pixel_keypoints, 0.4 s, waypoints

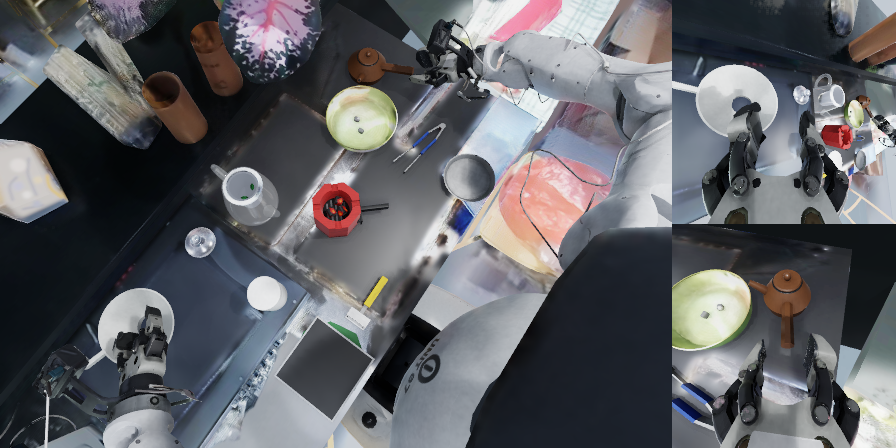R 201 -391 941, -82 -16 55, 33 -92 23, 55. L -318 167 621, -36 -57 74, 60 -75 -29, 50. Camera 885, 0 -24 -97

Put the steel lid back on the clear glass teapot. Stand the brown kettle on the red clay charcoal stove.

R627263500575285501583253499 L330655575359563587324591567
